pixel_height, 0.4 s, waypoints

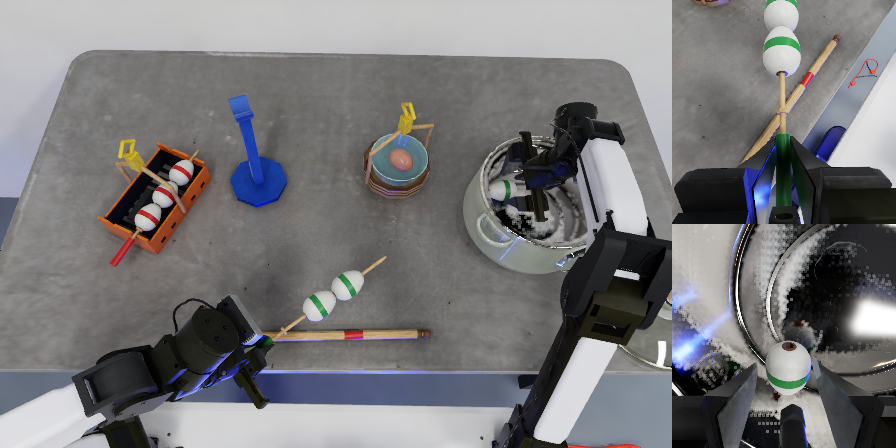R 345 775 474, -25 94 23, 8 26 -96, 52. L -96 720 158, 50 79 37, 60 0 -80, 13. Camera 852, 2 89 45, 100 -2 0

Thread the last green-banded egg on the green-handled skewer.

R505189074499500500499 L264345132500500500487
